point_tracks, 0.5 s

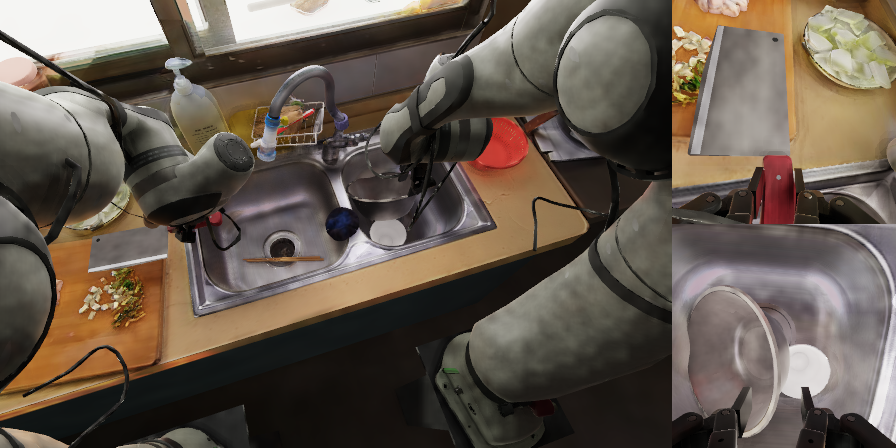R 179 -97 905, -5 50 87, 38 81 -44, 45. L -355 -2 817, -59 30 75, -12 -95 29, 28. Camera 978, 0 -47 -88
0: (420.1, 153.0, 0.801)
1: (401.7, 175.2, 0.919)
2: (414.0, 195.2, 0.890)
10: (193.6, 205.1, 0.727)
11: (178.0, 213.0, 0.824)
12: (177.8, 233.4, 0.810)

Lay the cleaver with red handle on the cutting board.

0: (420.0, 153.0, 0.801)
1: (401.7, 175.2, 0.919)
2: (414.0, 195.3, 0.890)
10: (177.9, 207.3, 0.758)
11: (163.8, 219.9, 0.851)
12: (163.6, 228.1, 0.845)
